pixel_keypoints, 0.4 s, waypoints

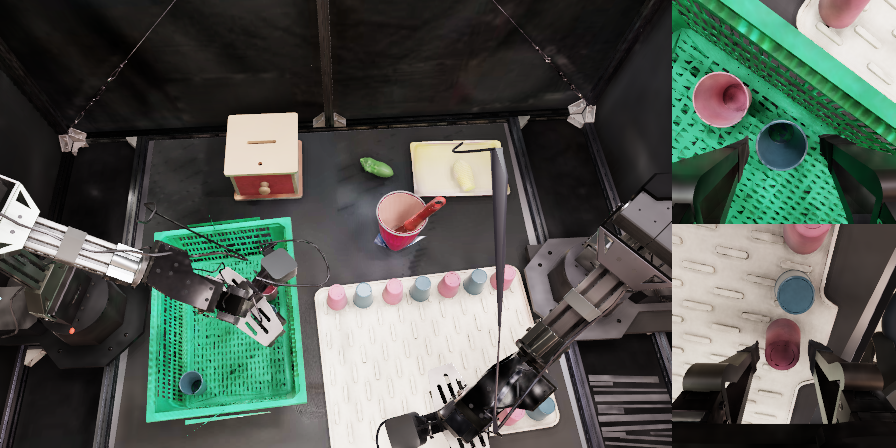R 196 327 852, 5 42 91, 31 86 -42, 44. L -128 165 934, 23 29 93, 67 64 -37, 52. Camera 968, -2 -44 -90

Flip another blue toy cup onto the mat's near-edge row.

R630776490608757492625820488 L408624512442654515422619509
